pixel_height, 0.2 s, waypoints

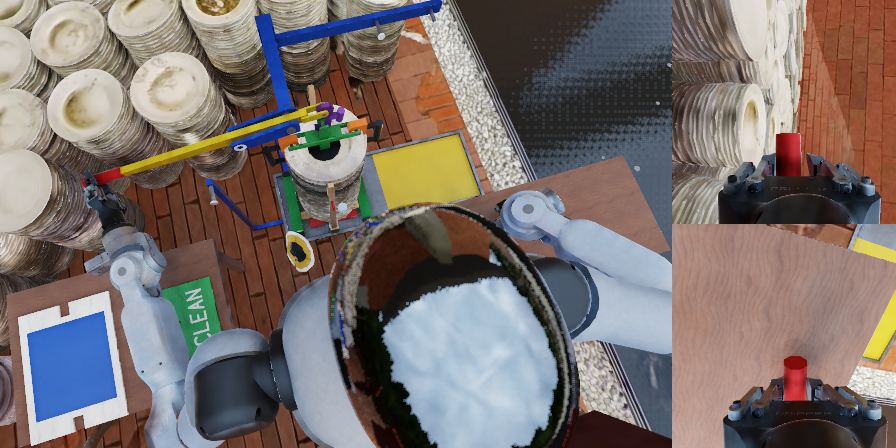R 456 963 246, 30 93 23, -51 -4 86, 24. L -593 855 323, -55 17 82, -15 -98 10, 34. Camera 1474, 0 97 23, 100 0 0

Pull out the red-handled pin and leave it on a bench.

R510222502499503496476 L093176621500500500499
